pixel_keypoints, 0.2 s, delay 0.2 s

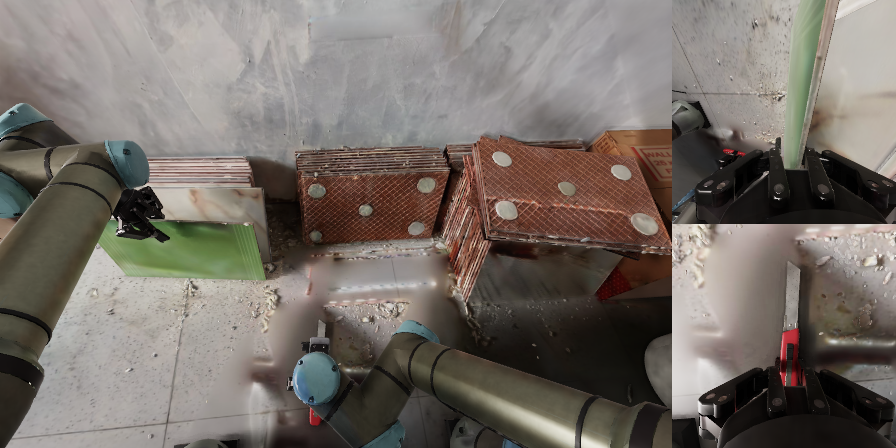R -45 396 752, -4 50 87, 100 5 2, 29. L -401 16 721, 39 58 72, -3 -77 64, 29. Camera 869, 4 -50 -87

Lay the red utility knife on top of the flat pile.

R481737492478741493486741493 L287459503335493507327521503
